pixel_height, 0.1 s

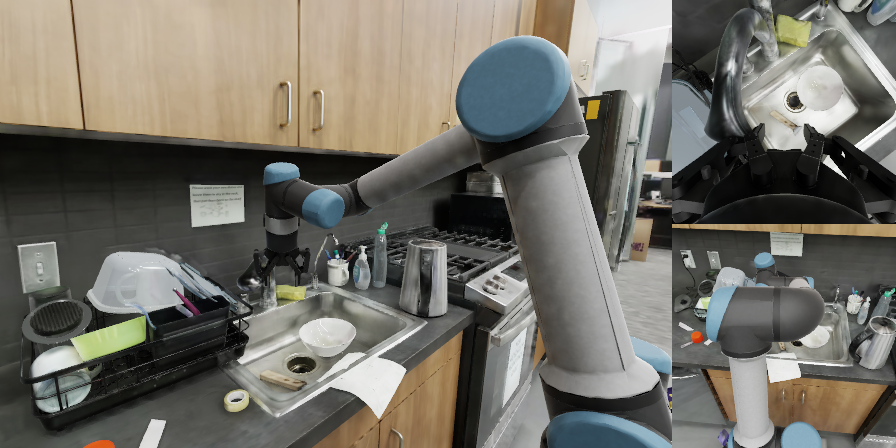R -130 287 798, -4 96 29, 99 -1 17, 60. Camera 579, 0 17 99, 100 -2 0

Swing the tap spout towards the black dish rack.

R273283291500506500499
